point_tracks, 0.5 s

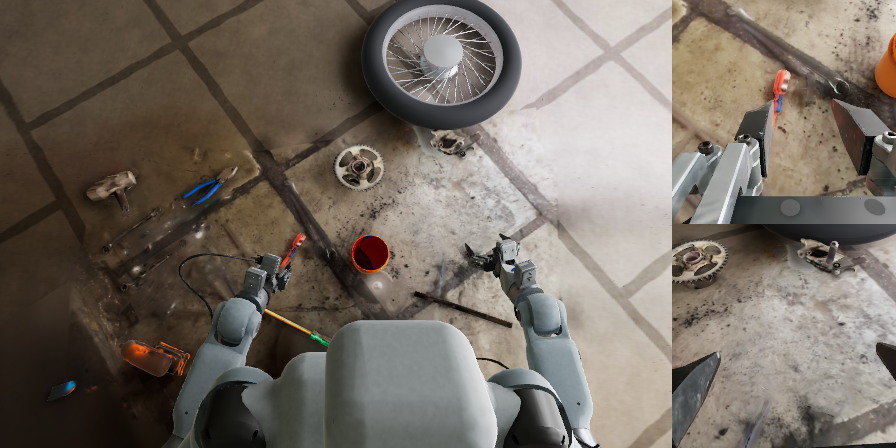R 407 41 1306, -21 -56 80, 96 -26 6, 101. L -148 105 1289, 23 -36 90, 95 30 -12, 40. Camera 1498, -1 -31 -95
0: (503.4, 266.0, 1.210)
1: (461.6, 244.4, 1.302)
2: (502.7, 233.0, 1.310)
10: (266.3, 282.7, 1.180)
11: (292.4, 265.5, 1.285)
12: (271.9, 258.7, 1.293)

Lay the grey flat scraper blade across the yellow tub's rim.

10: (287.7, 293.1, 1.188)
11: (311.2, 280.9, 1.298)
12: (291.4, 273.3, 1.306)
